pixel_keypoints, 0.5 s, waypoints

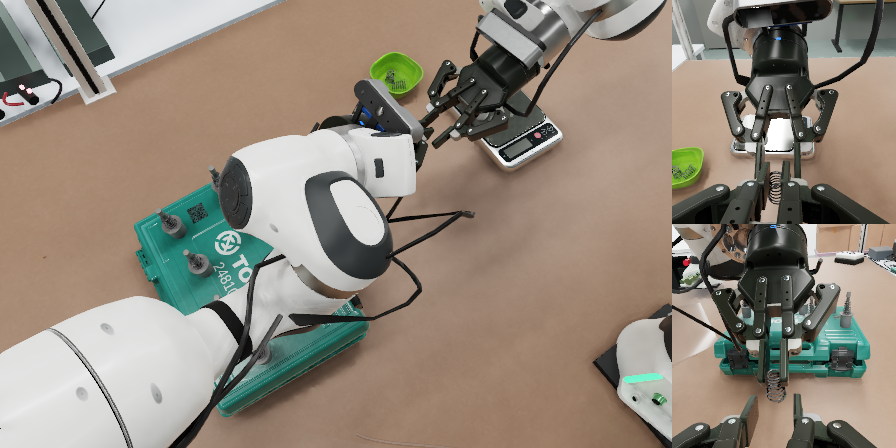R 142 -136 749, -74 65 16, -57 -74 36, 34. L 121 -133 722, 73 -24 64, 56 75 -35, 14. Camera 810, 1 -43 -90

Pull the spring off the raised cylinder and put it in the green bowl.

R649295503588384513580370496 L527379500589369503580355497
